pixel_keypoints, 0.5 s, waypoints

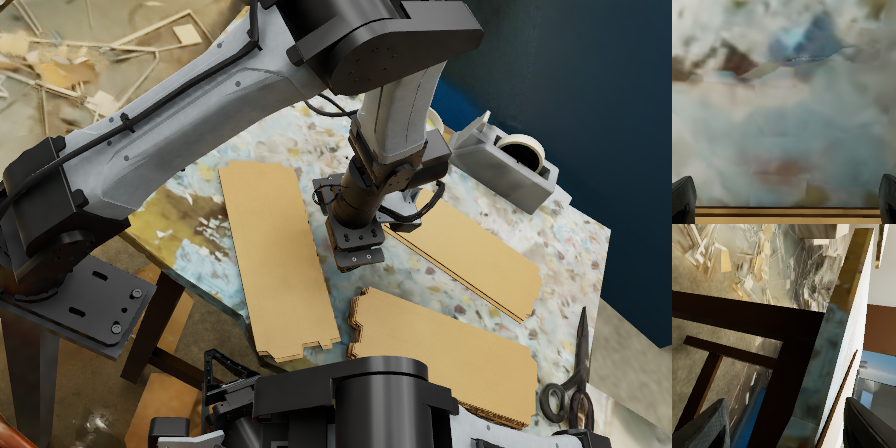R -152 187 733, -51 -57 64, 17 -80 -57, 58. L 4 20 866, -20 44 88, 26 89 -38, 90. Camera 726, 39 -47 -79

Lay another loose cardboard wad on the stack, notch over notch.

R418845500375759502378693498 L509477520500588514480485517
